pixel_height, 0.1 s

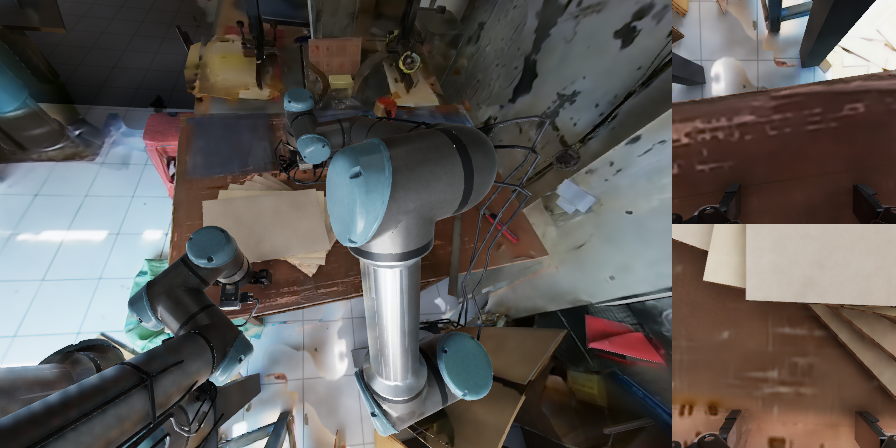R -47 752 575, 0 100 -1, -97 0 -24, 88. L -177 752 179, 0 100 2, -100 0 -6, 88. Camera 757, 9 89 46, 99 -10 0

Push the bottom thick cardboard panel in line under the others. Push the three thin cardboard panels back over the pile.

R296180003500492500500 L248278003500499500500
